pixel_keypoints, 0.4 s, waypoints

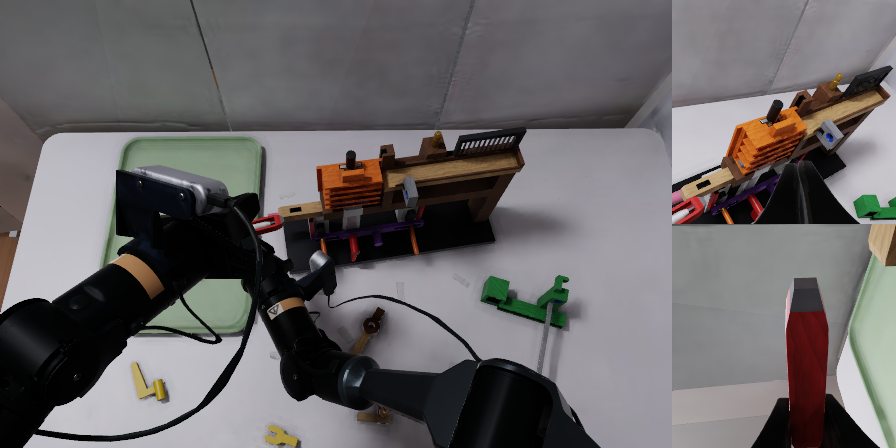R -131 14 758, -47 -73 50, 7 53 84, 12. L -88 -19 533, 53 -50 68, 84 23 -49, 0. Camera 864, 0 -41 -91

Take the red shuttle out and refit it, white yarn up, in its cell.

R466576501434459490436469479 L320572497420474498404468498
